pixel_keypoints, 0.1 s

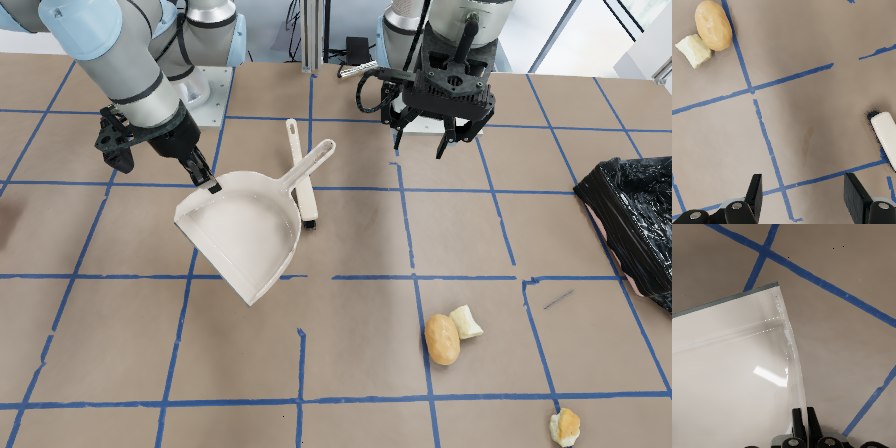R -227 -70 626, 16 52 84, -48 -70 53, 5. L 122 -114 500, -6 51 86, -97 -25 8, 60. Camera 705, 6 -49 -87

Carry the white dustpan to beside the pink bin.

R377370502409446503406436499 L536272582503360573543392552
